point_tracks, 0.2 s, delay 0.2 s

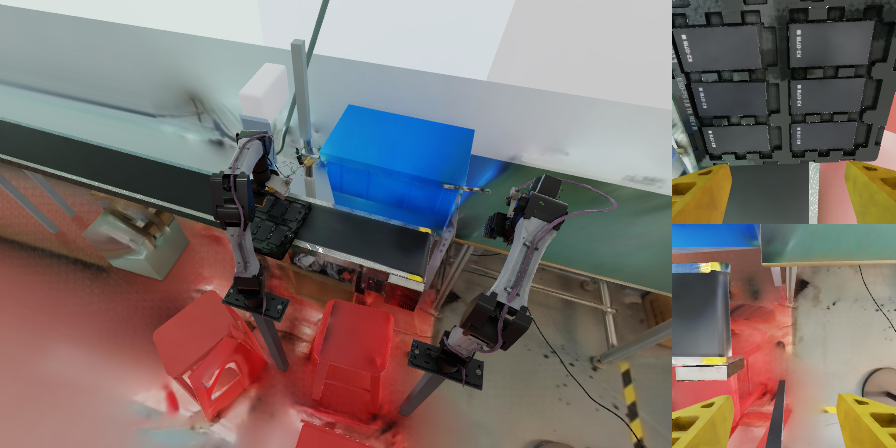R 450 32 891, 13 23 97, 95 25 -19, 58. L -246 -98 1170, 0 63 78, -36 73 -59, 66. Camera 1023, 0 -62 -78
0: (521.7, 226.1, 0.775)
1: (488.3, 232.2, 0.898)
2: (518.6, 239.7, 0.883)
10: (260.5, 170.6, 1.076)
11: (260.4, 204.6, 1.145)
12: (272.1, 188.1, 1.195)

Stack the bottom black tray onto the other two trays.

done
